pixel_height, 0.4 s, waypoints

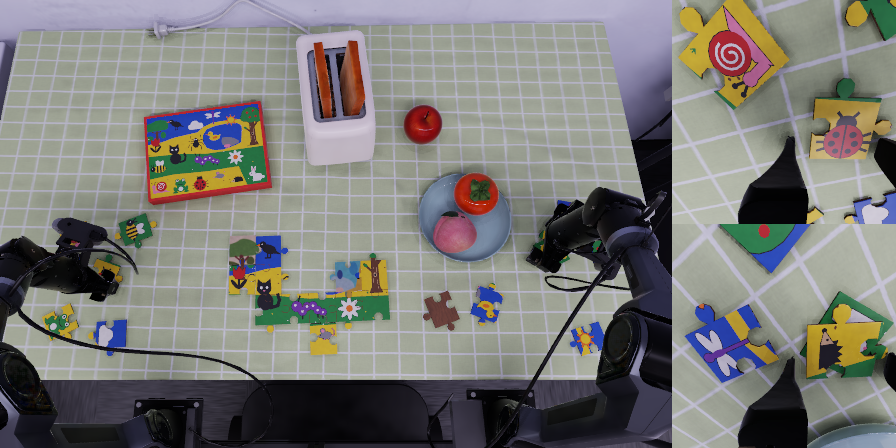R 405 834 174, -1 100 -1, -55 -1 -83, 75. L -457 836 102, -1 100 0, 96 1 -28, 68. Camera 848, 0 97 25, 100 0 0

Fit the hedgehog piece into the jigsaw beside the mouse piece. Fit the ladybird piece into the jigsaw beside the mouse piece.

R544244013500499500499 L096283010499501500501
